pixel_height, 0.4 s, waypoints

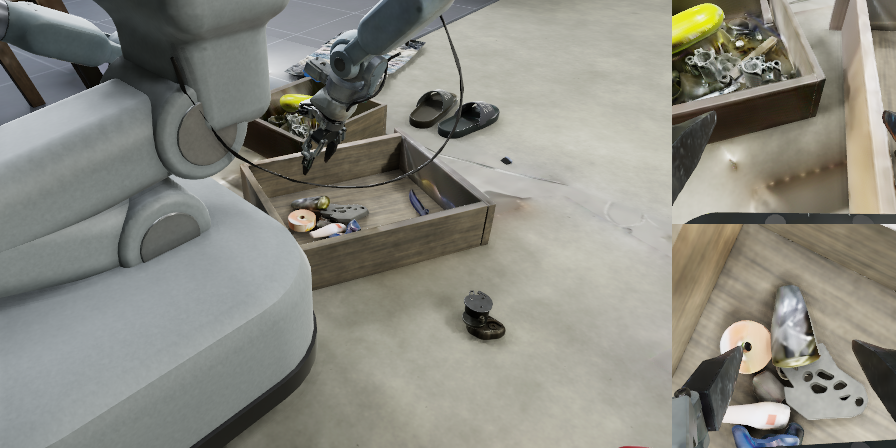R -47 627 1094, -28 94 21, 61 0 79, 75. L -223 551 1266, 72 57 40, 49 -1 -87, 101. Camera 775, 0 59 81, 100 0 0

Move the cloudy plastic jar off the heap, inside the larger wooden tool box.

R317201052500489499492
